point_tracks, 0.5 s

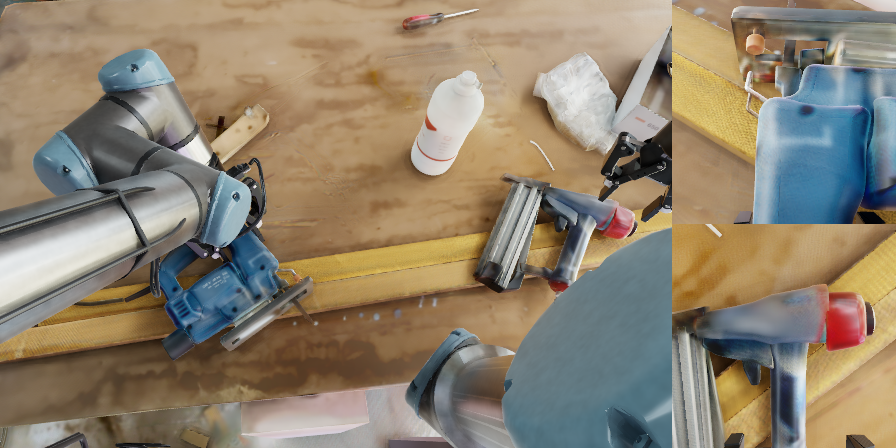R 415 -30 678, -13 53 83, 87 47 -16, 58. L -150 39 757, 29 71 65, -75 59 -31, 59. Camera 755, 6 -41 -91
0: (689.7, 146.8, 0.578)
1: (600.0, 190.6, 0.684)
2: (652.9, 215.8, 0.672)
10: (207.3, 191.8, 0.679)
11: (221.8, 263.4, 0.744)
12: (261.8, 233.4, 0.769)

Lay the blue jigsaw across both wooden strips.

0: (689.8, 146.6, 0.578)
1: (600.0, 190.4, 0.684)
2: (653.0, 215.7, 0.672)
10: (177.5, 144.1, 0.626)
11: (193.5, 227.5, 0.690)
12: (242.1, 193.2, 0.717)
